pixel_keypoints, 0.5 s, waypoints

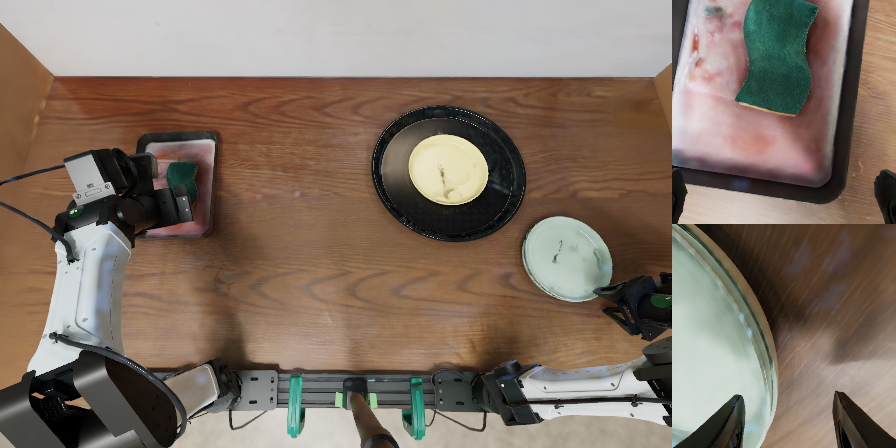R 545 156 737, -19 5 98, 46 89 4, 42. L -334 -34 706, -8 -15 99, 98 -18 6, 91. Camera 789, 0 -34 -94

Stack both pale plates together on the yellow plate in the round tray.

R820625528752585522765629525 L301485500360466500299482500
